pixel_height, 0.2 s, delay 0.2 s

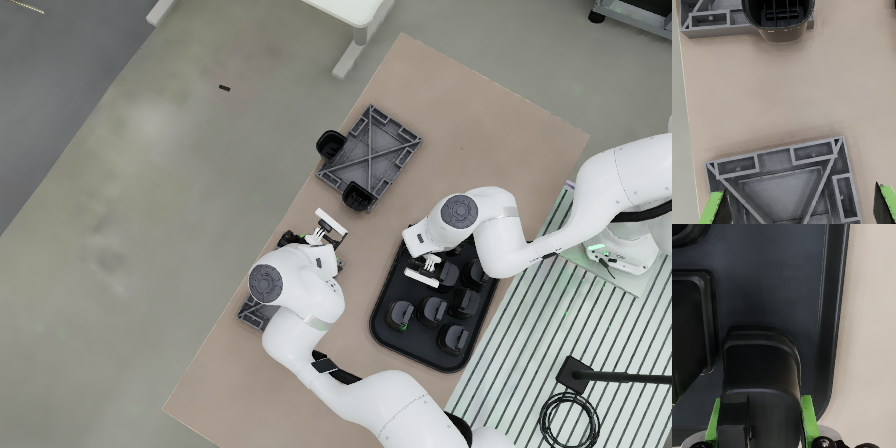R 232 1448 278, -1 100 0, -92 -1 38, 46. L -37 1348 252, 25 90 35, 81 0 -59, 88. Camera 1528, 0 97 23, 100 0 0

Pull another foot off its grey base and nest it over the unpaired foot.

R429247079500500500513 L319250180
